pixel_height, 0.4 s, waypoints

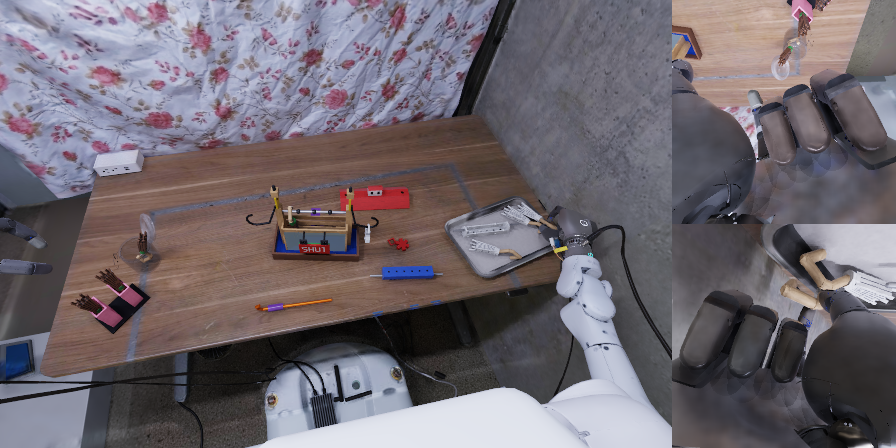R 622 815 563, 5 84 55, -73 40 -55, 8, tips -40 -146 232, -41 -164 235, -20 -140 138, -1 -141 133, 16 -150 128. L -461 457 244, 37 93 0, -66 27 70, 59, tips -91 129 214, -93 203 219, -43 153 124, -25 150 119, -9 162 112. Camera 878, 0 83 57, 100 0 0

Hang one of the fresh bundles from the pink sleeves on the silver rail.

R545224060499499499523t496507503i498494503m500500500r500500500 L054261374498500498494t501501500i500499500
